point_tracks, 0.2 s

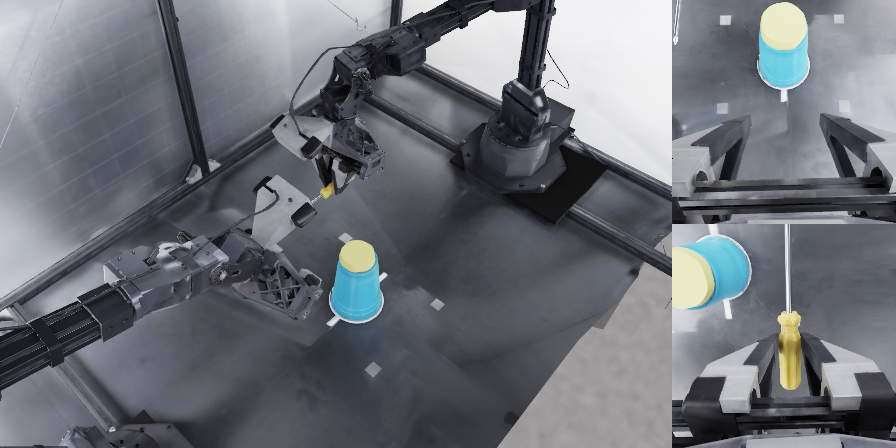R -5 -63 1017, -12 74 66, -71 -53 47, 18. L -53 74 876, 42 17 89, 73 51 -45, 56. Camera 912, 0 -65 -76
0: (341.9, 123.1, 0.938)
1: (341.1, 191.1, 1.008)
2: (324.8, 179.4, 1.026)
10: (251.7, 267.4, 0.769)
11: (317.6, 291.6, 0.859)
12: (279.5, 261.8, 0.893)

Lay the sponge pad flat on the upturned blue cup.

0: (357.2, 152.7, 0.906)
1: (352.4, 218.1, 0.981)
2: (341.3, 209.9, 0.993)
10: (216.8, 296.7, 0.743)
11: (294.0, 309.7, 0.831)
12: (255.3, 277.9, 0.865)
